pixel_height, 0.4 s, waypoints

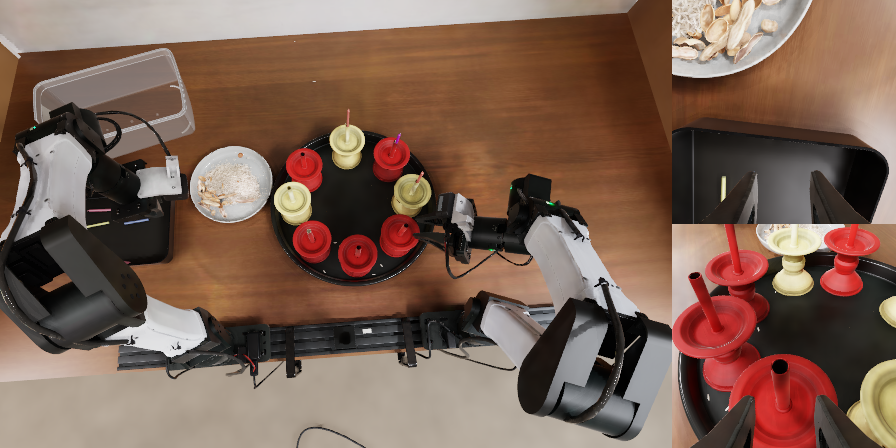R 152 683 202, -87 43 22, 26 3 97, 31. L -355 695 253, 13 99 0, 23 -3 -97, 24. Camera 812, -1 96 29, 100 1 0

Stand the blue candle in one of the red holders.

R422228129501500500501 L129212059496508529501
